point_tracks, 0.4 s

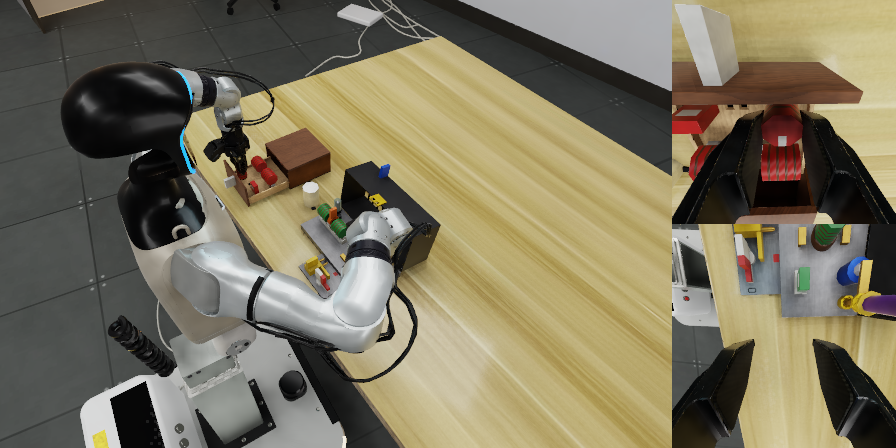R 57 85 806, -16 46 87, 84 -40 36, 43. L -241 -140 1093, 0 65 76, -55 -64 54, 24. Camera 790, 0 -65 -76
0: (383.0, 242.7, 0.701)
1: (352.5, 277.4, 0.795)
2: (380.4, 262.5, 0.817)
10: (231.5, 129.3, 1.001)
11: (236.4, 163.4, 1.104)
12: (243.8, 173.2, 1.081)

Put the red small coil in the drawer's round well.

0: (383.1, 242.6, 0.701)
1: (352.7, 277.4, 0.794)
2: (380.6, 262.5, 0.817)
10: (231.4, 130.3, 1.005)
11: (235.1, 162.7, 1.112)
12: (244.9, 175.5, 1.081)
